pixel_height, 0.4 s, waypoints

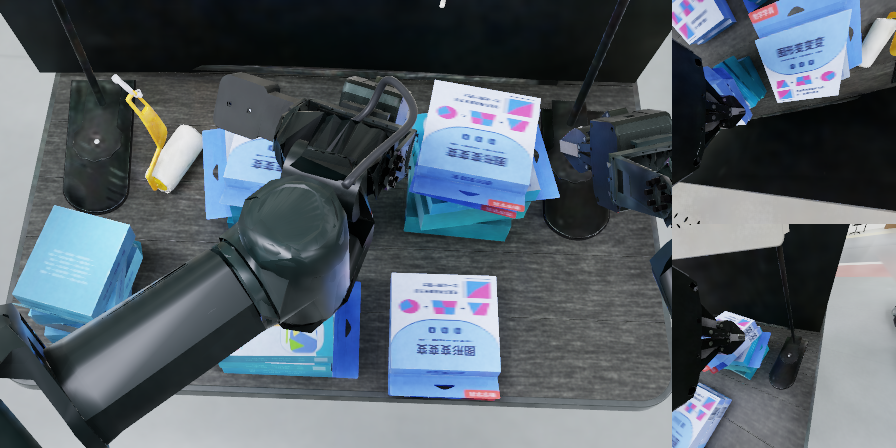R 242 721 425, -21 77 61, 16 64 -75, 0. L 59 720 462, 30 72 63, 23 -69 68, 0. Camera 907, 0 91 42, 100 0 0

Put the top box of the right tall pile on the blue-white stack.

R579145187500500500500 L397114187500501500500
